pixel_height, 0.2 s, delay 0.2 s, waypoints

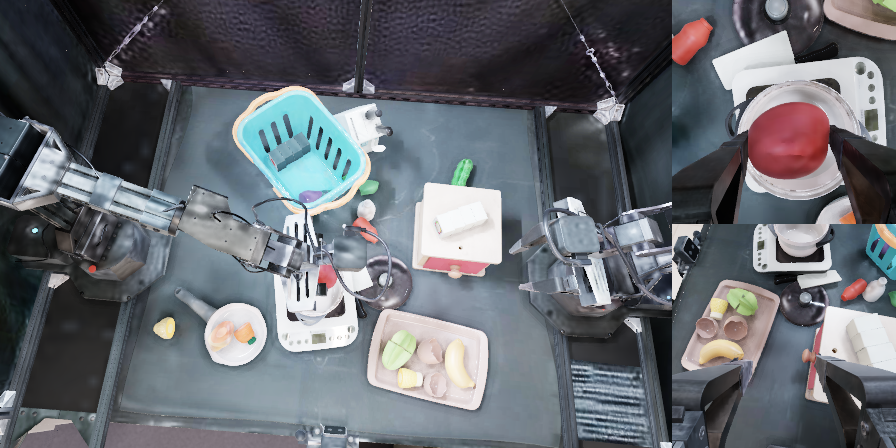R 297 680 176, -64 76 -6, -9 0 100, 48. L -12 773 191, 40 91 6, 5 4 -100, 53. Camera 923, 2 94 34, 100 -2 0

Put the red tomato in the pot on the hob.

R521268243500500500501 L324276143501501499459
